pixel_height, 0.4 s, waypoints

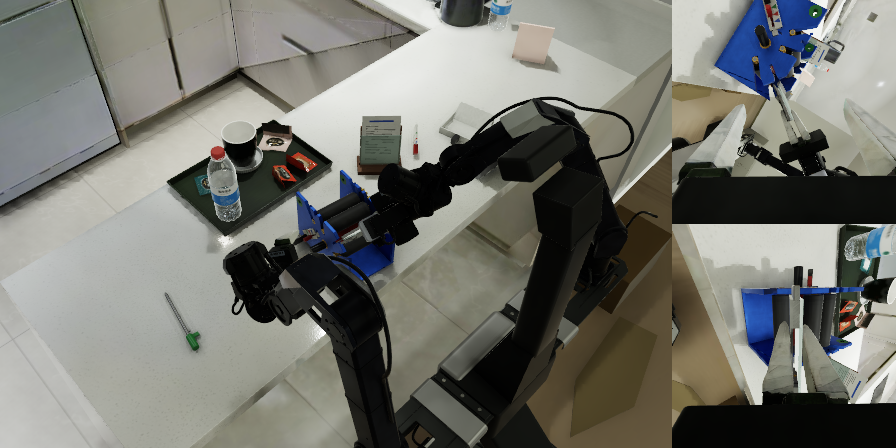R 61 969 833, -59 77 25, -48 -58 65, 11. L -68 949 741, 27 43 86, -28 -82 49, 96. Camera 1148, 0 75 66, 100 0 0

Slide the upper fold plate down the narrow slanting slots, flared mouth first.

R364229171499500501489 L301260198500500500501
